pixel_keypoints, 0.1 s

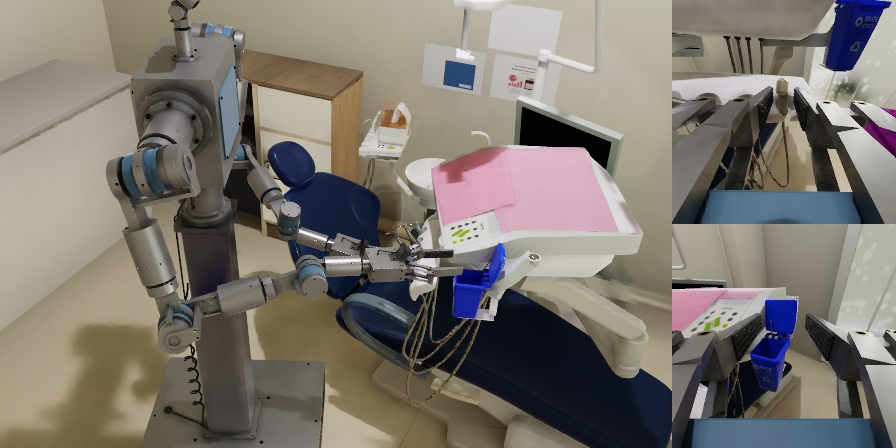R 284 91 1623, 98 -2 21, 18 56 -81, 59. L 194 129 1938, 95 31 -7, -23 54 -81, 27. Base. Camera 2172, 0 -83 -56

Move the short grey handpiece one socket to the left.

R570559500612541502622573498 L529550501567577499569561503
